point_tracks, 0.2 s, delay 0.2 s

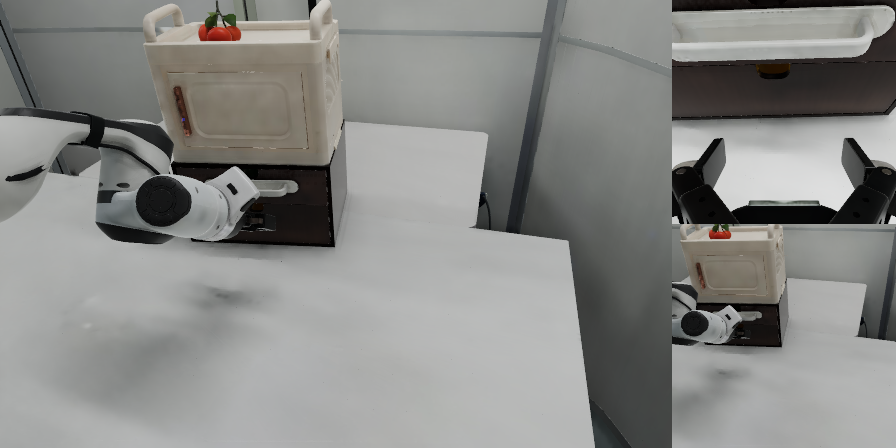R -184 1 974, 14 10 99, 99 5 -15, 89. Camera 662, -5 -83 -56
0: (224.2, 218.1, 0.856)
1: (220.6, 223.1, 0.982)
2: (271.9, 226.1, 0.966)

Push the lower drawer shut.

0: (216.3, 222.8, 0.840)
1: (212.8, 228.0, 0.966)
2: (265.1, 230.1, 0.951)
